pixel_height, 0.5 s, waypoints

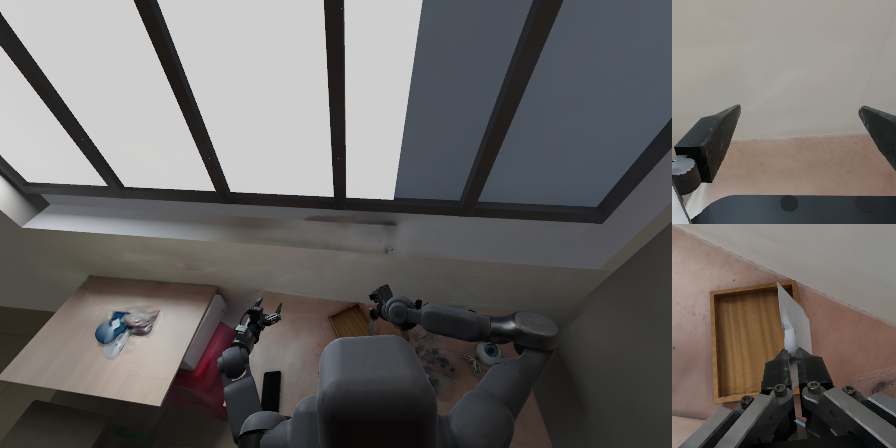R 117 1090 561, -21 88 44, 91 1 42, 8. L -314 1076 610, 23 27 93, 97 0 -24, 88. Camera 1299, -2 71 71, 100 3 0

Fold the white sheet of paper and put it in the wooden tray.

R356311202500500499492
